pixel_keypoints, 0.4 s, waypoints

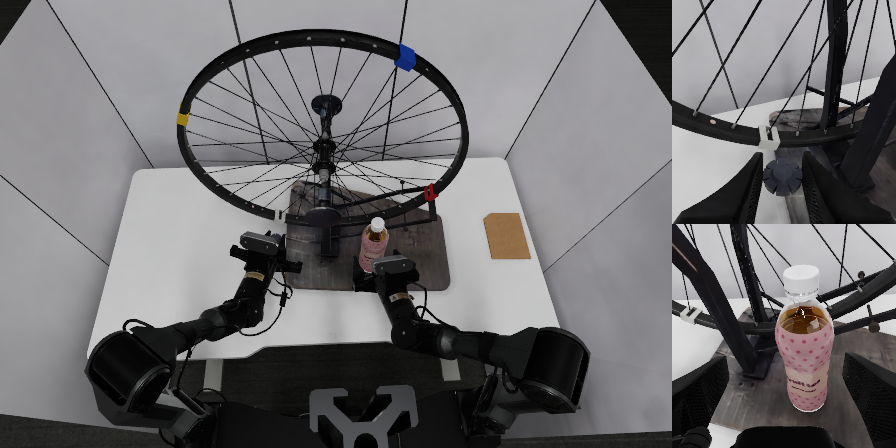R 91 79 924, -24 -59 77, 97 -14 20, 91. L -142 34 951, 18 -63 75, 97 25 -3, 28. Camera 1035, 0 -50 -87

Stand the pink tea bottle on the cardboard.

R546603514514549532565547508 L410559521420503519412498508
